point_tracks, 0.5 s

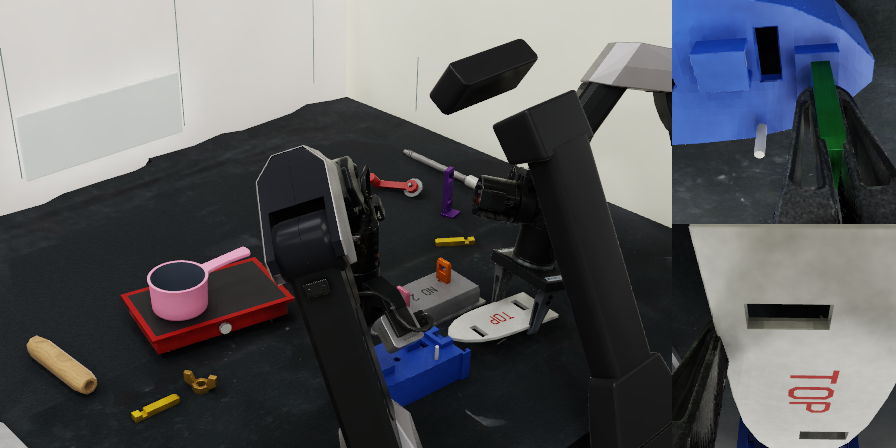R 256 127 1433, -21 91 35, 58 41 -71, 72. L 22 170 1266, 0 88 48, -81 28 -52, 8. Camera 843, 0 -87 -49
0: (538.9, 236.6, 1.390)
1: (493.2, 298.2, 1.465)
2: (538.8, 328.4, 1.400)
10: (353.9, 277.8, 1.209)
11: (344.6, 362.9, 1.259)
12: (362.3, 355.1, 1.273)

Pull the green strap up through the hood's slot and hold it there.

0: (539.0, 236.7, 1.390)
1: (497.2, 300.8, 1.460)
2: (534.8, 325.6, 1.406)
10: (354.1, 254.8, 1.193)
11: (347.0, 339.9, 1.247)
12: (359.8, 334.3, 1.257)
